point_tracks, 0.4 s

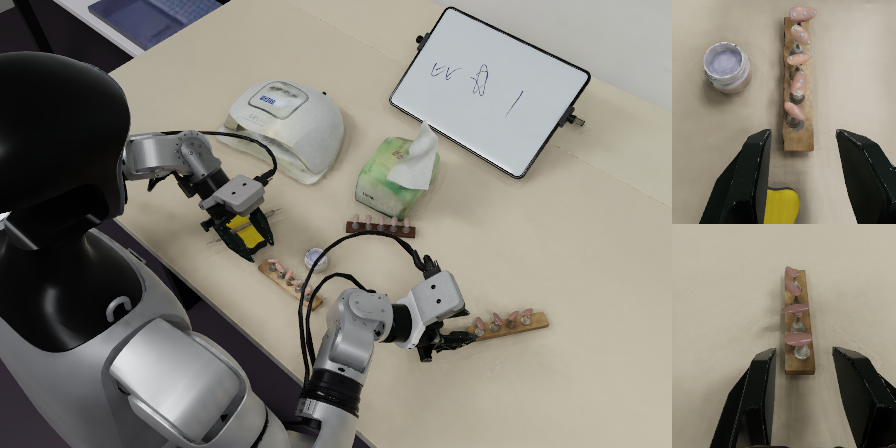R 175 136 772, 89 10 44, 21 77 -60, 33. L -113 35 844, 54 80 27, -65 60 -46, 36. Camera 739, -1 -60 -80
0: (390.2, 323.0, 0.719)
1: (459.7, 308.3, 0.788)
2: (473.2, 342.9, 0.756)
10: (209.7, 181.1, 0.811)
11: (245.0, 259.7, 0.831)
12: (272.1, 236.1, 0.856)

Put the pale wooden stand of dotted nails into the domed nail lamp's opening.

0: (390.2, 322.8, 0.719)
1: (459.6, 307.9, 0.788)
2: (473.4, 343.3, 0.755)
10: (210.9, 183.6, 0.816)
11: (246.0, 261.7, 0.836)
12: (273.1, 238.0, 0.862)
